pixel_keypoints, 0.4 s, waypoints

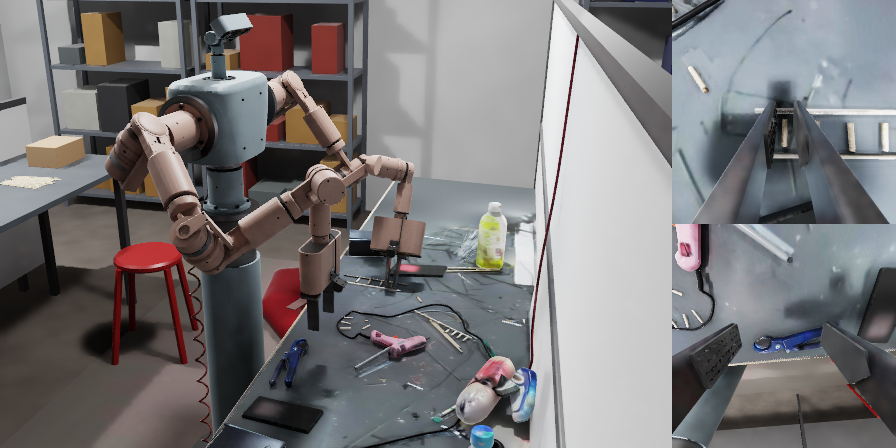R -34 207 1578, 0 94 35, -35 33 -88, 81. L 156 167 1991, -16 98 -11, -94 -12 32, 15. Camera 861, 0 -94 -34

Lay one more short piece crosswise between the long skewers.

R485564500494621502476653498 L561514497550575496559577497
